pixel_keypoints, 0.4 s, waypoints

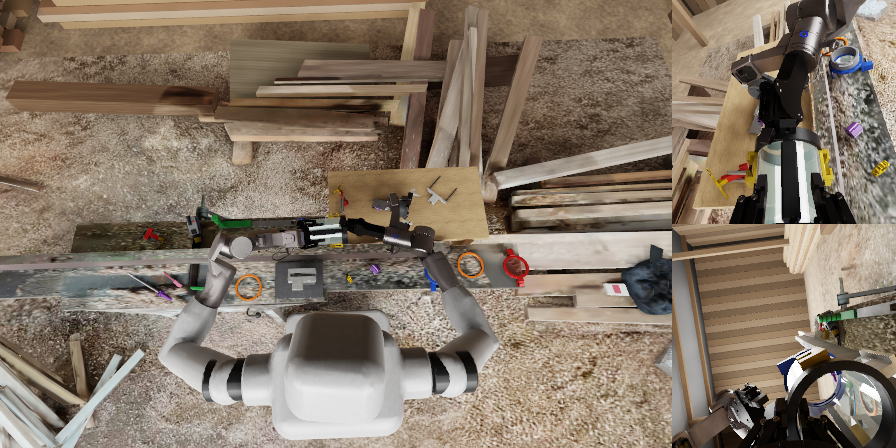R 21 -2 1184, -97 -22 13, 2 44 90, 11. L -51 27 1143, 85 -9 52, 9 100 3, 41. Camera 1349, -1 -32 -95

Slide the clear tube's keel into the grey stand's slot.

R543511497505496500505500492 L452518505488517504487507505
